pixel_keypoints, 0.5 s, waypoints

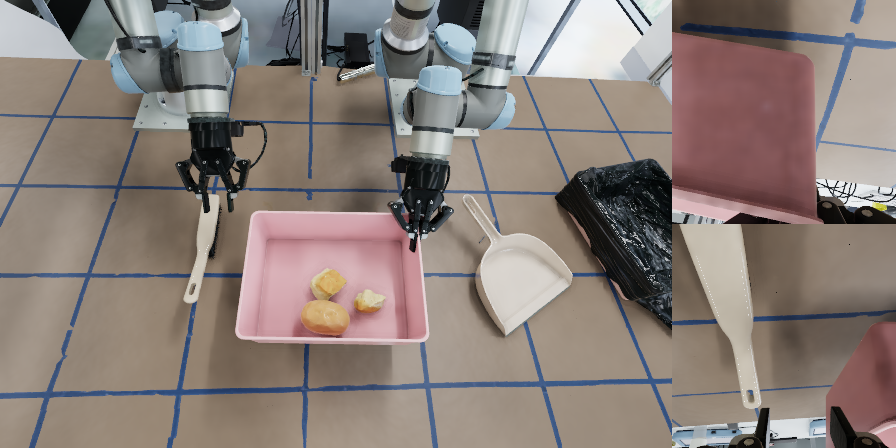R -232 -34 728, 3 97 26, 100 -3 1, 45. L 155 42 721, -10 97 22, 98 6 18, 5. Camera 792, 6 -50 -86

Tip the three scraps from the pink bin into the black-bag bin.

R377382500367475500402474500 L669363378662468388652468390
